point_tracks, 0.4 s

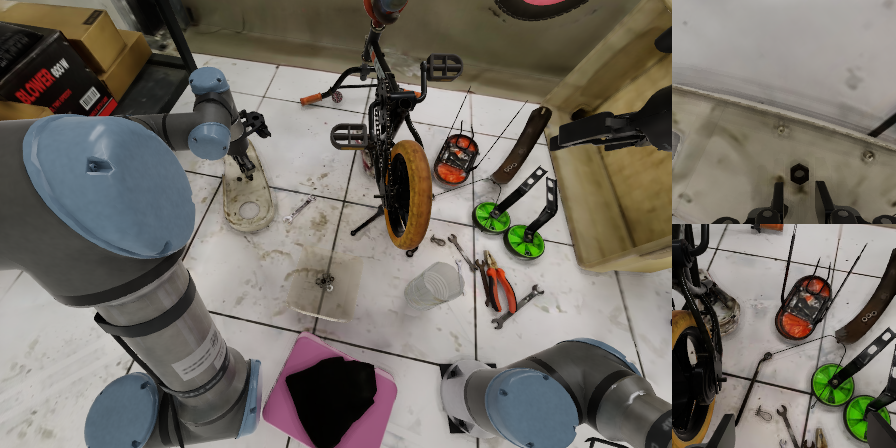R 382 -125 435, -5 -3 100, 100 0 5, 88. L -279 -163 863, -2 46 89, 64 69 -34, 25. Camera 743, 3 -45 -89
0: (675.3, 118.1, 0.315)
1: (545.4, 144.3, 0.433)
2: (610.8, 145.1, 0.438)
10: (235.1, 144.6, 0.756)
11: (250.4, 176.5, 0.855)
12: (242.9, 167.5, 0.870)

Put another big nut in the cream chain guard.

10: (233.8, 141.6, 0.745)
11: (249.4, 174.2, 0.844)
12: (241.9, 165.2, 0.859)
